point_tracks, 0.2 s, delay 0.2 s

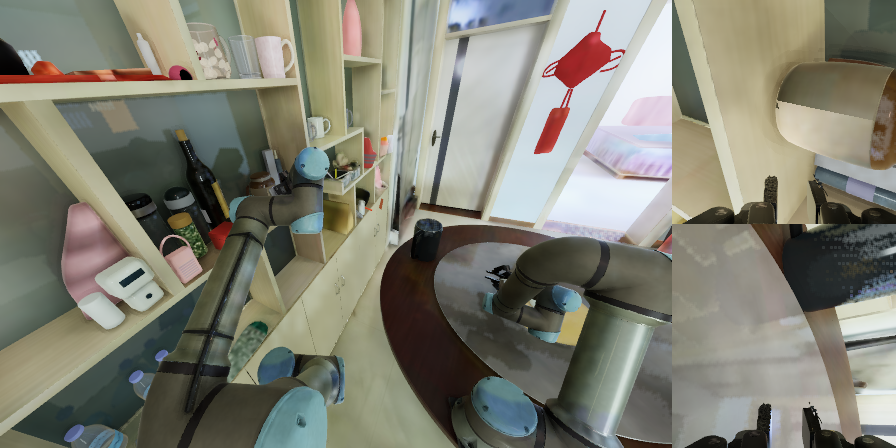R 741 245 1003, -12 -4 99, 6 -100 -4, 22. L -172 -106 756, -39 9 91, -50 -86 -13, 22. Camera 915, -8 -83 -54
0: (513.8, 282.9, 0.884)
1: (489.4, 279.2, 1.004)
2: (490.2, 270.6, 1.002)
10: (296.0, 186.2, 0.646)
11: (285.7, 189.8, 0.753)
12: (291.7, 199.8, 0.758)

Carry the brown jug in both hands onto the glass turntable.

0: (513.8, 282.9, 0.884)
1: (489.4, 279.1, 1.004)
2: (490.1, 270.6, 1.003)
10: (280.3, 196.0, 0.592)
11: (268.3, 199.5, 0.694)
12: (275.6, 210.0, 0.700)
